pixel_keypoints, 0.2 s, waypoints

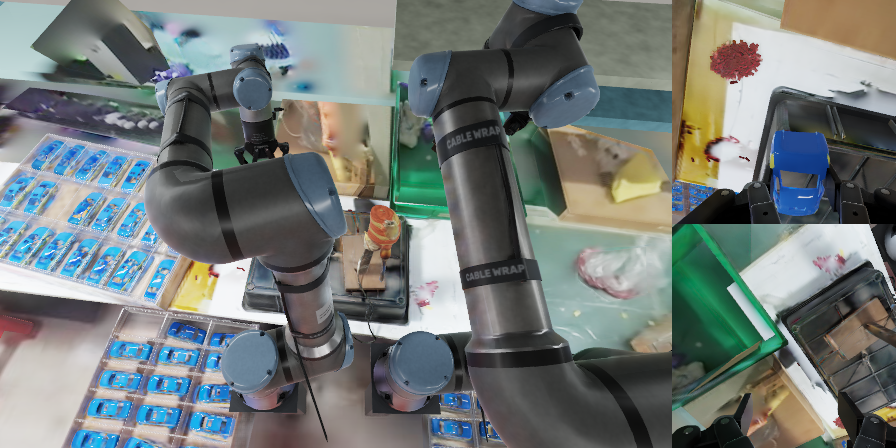R 225 -173 745, -16 39 91, -63 67 -40, 76. L -186 -124 983, 3 81 59, 99 -11 10, 46. Camera 966, 0 -51 -86

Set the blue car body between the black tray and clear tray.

R639313501621355500597395500 L395396530405459516395457523
